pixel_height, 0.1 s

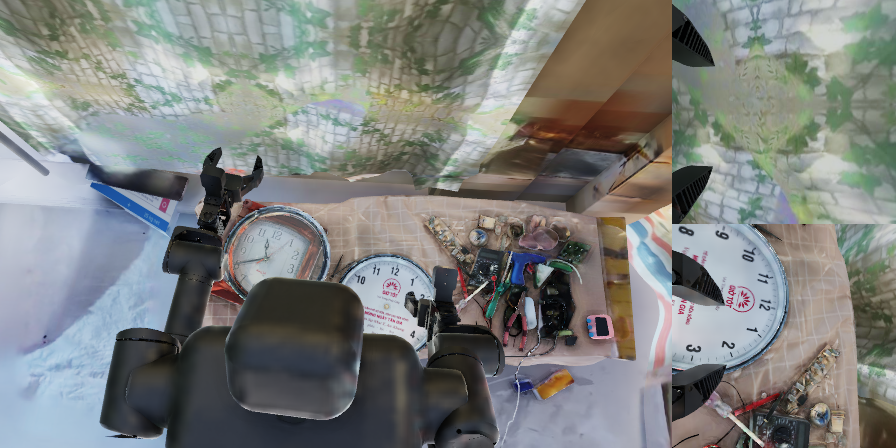R 233 1285 238, -2 88 48, 100 6 -7, 61. L -230 1197 600, 21 23 95, 98 -1 -22, 94. Camera 1420, 1 95 32, 100 -1 0

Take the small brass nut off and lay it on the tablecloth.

R414298113485507502484
